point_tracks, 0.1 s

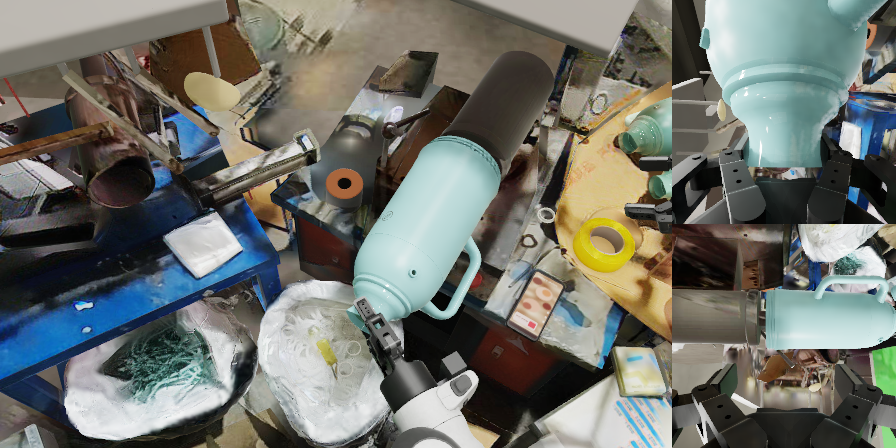R 433 -54 787, -75 -7 66, -48 75 -46, 85. L 44 144 860, -47 -71 53, 9 55 83, 57. Camera 1147, 0 -53 -85
0: (740.7, 189.4, 0.708)
1: (645.5, 161.3, 0.811)
2: (629.1, 213.6, 0.763)
10: (404.9, 381.5, 0.797)
11: (365.3, 325.4, 0.892)
12: (363.1, 305.0, 0.828)

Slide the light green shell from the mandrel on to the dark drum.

0: (740.9, 189.6, 0.708)
1: (645.7, 161.3, 0.811)
2: (629.2, 213.7, 0.763)
10: (408.6, 375.2, 0.803)
11: (368.9, 314.7, 0.881)
12: (368.1, 304.8, 0.851)
